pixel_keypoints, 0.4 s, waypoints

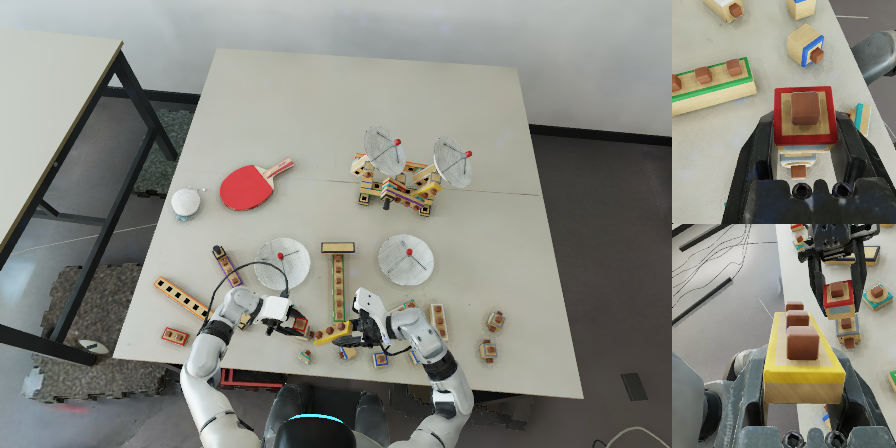R 5 246 857, -90 23 36, 16 -59 79, 31. L -85 255 958, 82 45 34, -26 84 -48, 31. Camera 1050, 1 -47 -88

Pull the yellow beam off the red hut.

R554654500501671515503660486 L423628509465660517467648501
